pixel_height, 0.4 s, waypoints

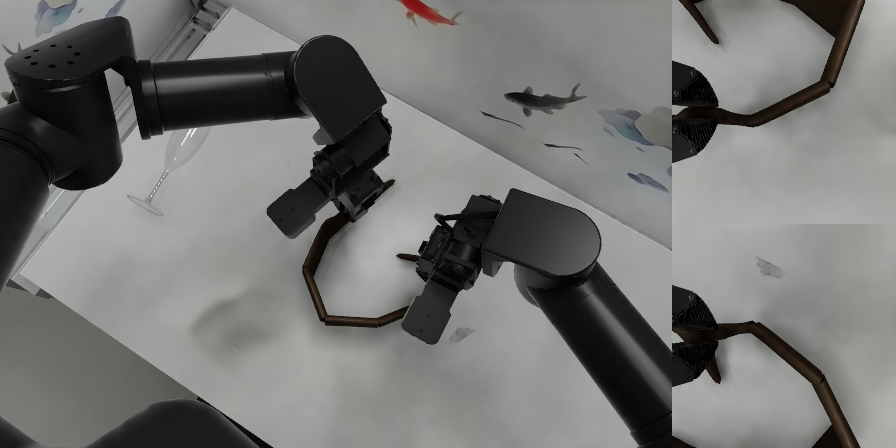R 158 837 149, -1 100 -1, -88 0 48, 9. L 20 829 262, 0 100 0, -65 0 76, 9. Camera 963, 0 96 27, 100 0 0

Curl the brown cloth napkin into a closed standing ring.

R437272139501483499533 L350203128500500500537
